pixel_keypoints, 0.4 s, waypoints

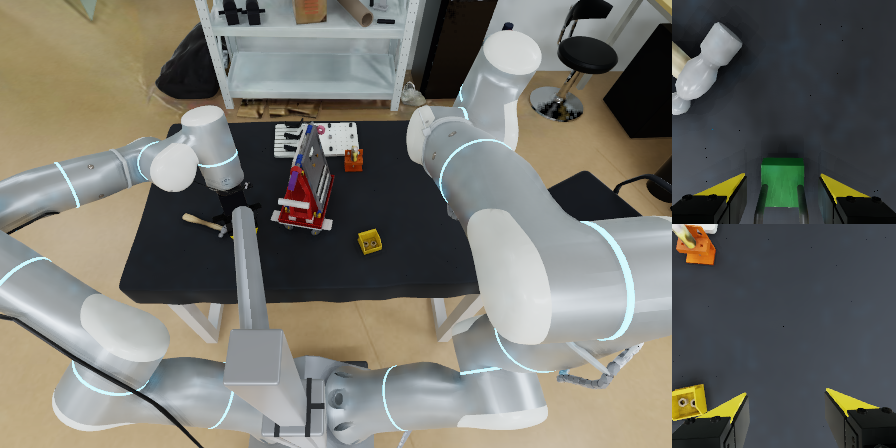R 281 -138 947, -5 39 92, 98 -14 11, 48. L -266 36 1078, 11 77 63, 92 -32 23, 45. Camera 965, 2 -55 -84

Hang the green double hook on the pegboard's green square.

R624380500594424500621418500 L400477510424519509400531507
